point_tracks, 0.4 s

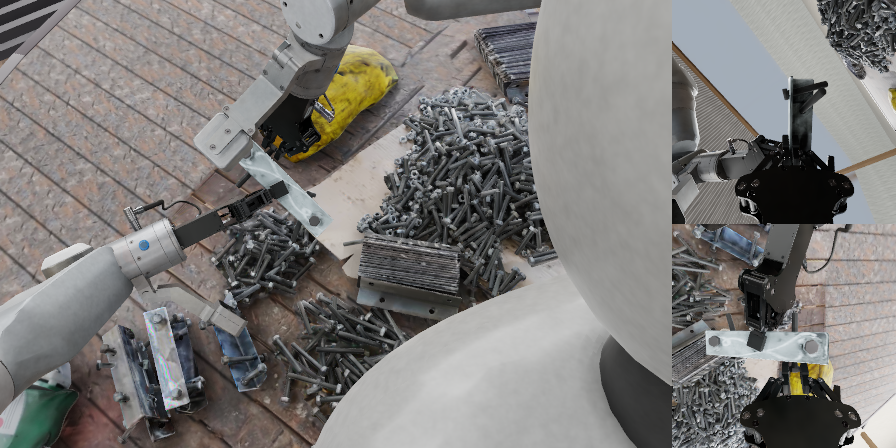R -75 -100 705, -30 40 87, -74 -67 5, 14. L -72 -42 701, 87 -45 20, -26 -7 96, 3. Camera 811, 0 -56 -83
0: (299.6, 85.8, 0.601)
1: (285.9, 153.1, 0.704)
2: (266.2, 135.2, 0.706)
10: (189.2, 233.3, 0.677)
11: (276.5, 190.0, 0.712)
12: (279.5, 190.2, 0.690)

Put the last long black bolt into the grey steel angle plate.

0: (297.6, 87.8, 0.601)
1: (280.2, 151.2, 0.704)
2: (268.5, 140.6, 0.705)
10: (189.1, 233.2, 0.677)
11: (276.7, 190.0, 0.711)
12: (279.2, 190.2, 0.692)
